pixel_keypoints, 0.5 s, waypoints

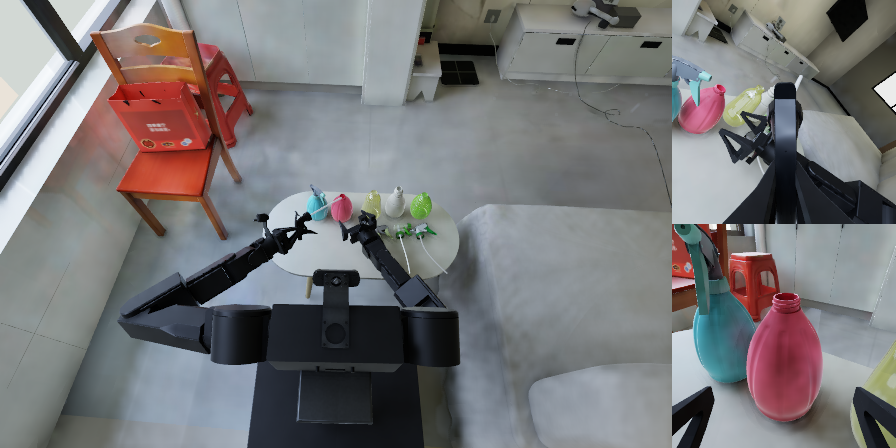R 61 -24 1366, -47 -69 55, 88 -41 23, 97. L -122 19 1116, 77 -47 43, 52 8 -85, 11. Camera 1261, -1 -50 -86

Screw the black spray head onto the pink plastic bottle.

R531525501501502499529482502 L431538500464511504462509496
